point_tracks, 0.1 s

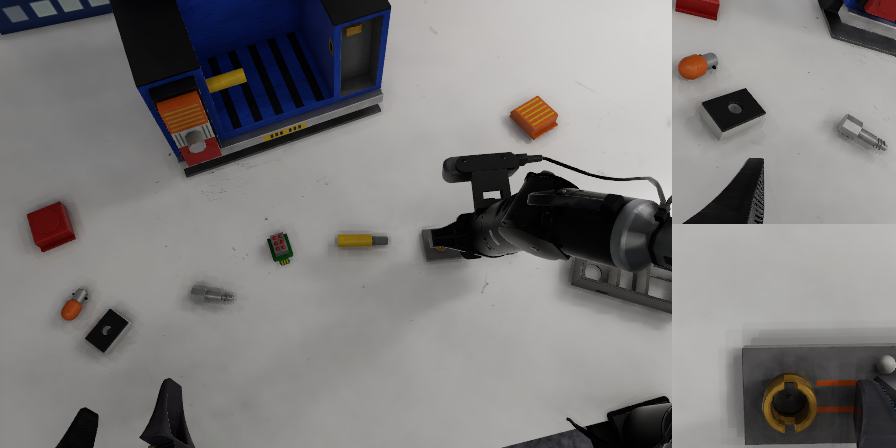R 181 18 702, -3 12 99, 99 -11 4, 18. L -211 186 538, -7 -69 72, 90 -35 -25, 100. Camera 683, 0 -37 -93
0: (505.1, 226.7, 0.583)
1: (459.4, 238.9, 0.701)
2: (487.6, 235.8, 0.703)
10: (96.8, 541.5, 0.452)
11: (176.1, 392.4, 0.523)
12: (80.6, 423.6, 0.553)

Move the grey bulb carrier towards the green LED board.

0: (505.1, 225.7, 0.581)
1: (463.5, 237.5, 0.700)
2: (482.5, 235.3, 0.701)
